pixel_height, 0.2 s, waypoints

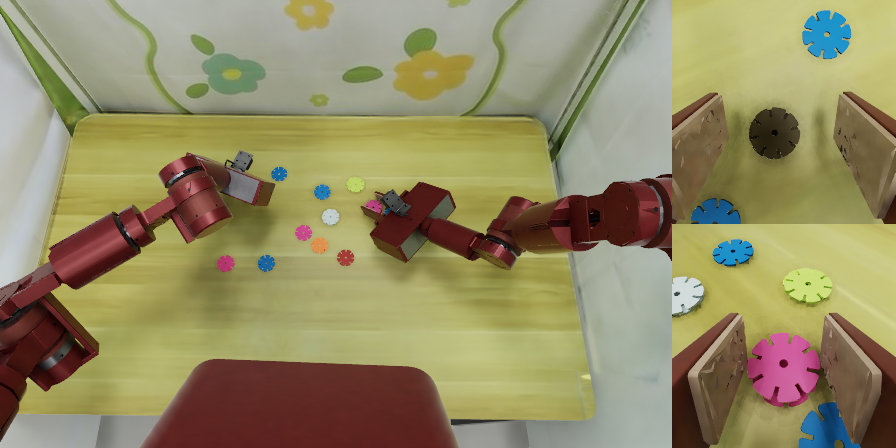R 74 904 410, -60 57 56, 68 -1 74, 32. L -167 884 446, 17 90 39, 92 0 -39, 48. Camera 930, 0 93 38, 100 0 0

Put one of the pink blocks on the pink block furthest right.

R375205023500500500515 L248184044500499500499
